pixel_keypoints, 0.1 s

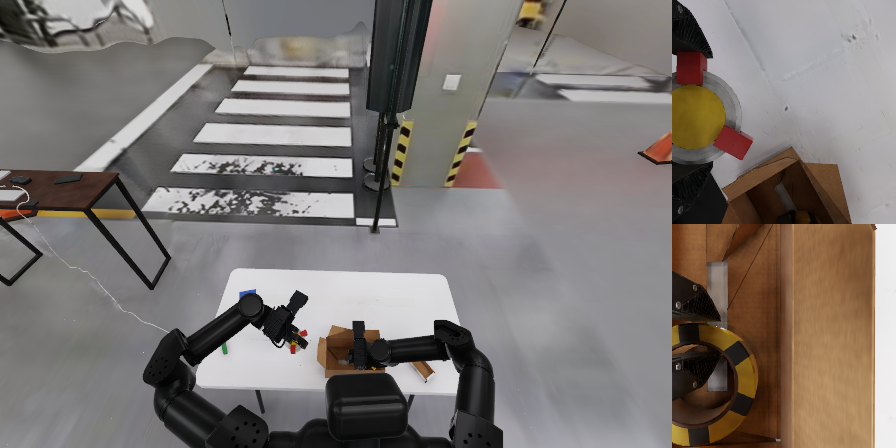R 85 594 1202, -1 56 83, 100 2 1, 31. L -161 435 1061, 9 56 83, 87 36 -34, 91. Camera 1299, 2 -70 -71

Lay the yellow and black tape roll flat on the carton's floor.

R523695481513702482528702482 L450660500469681502447661498
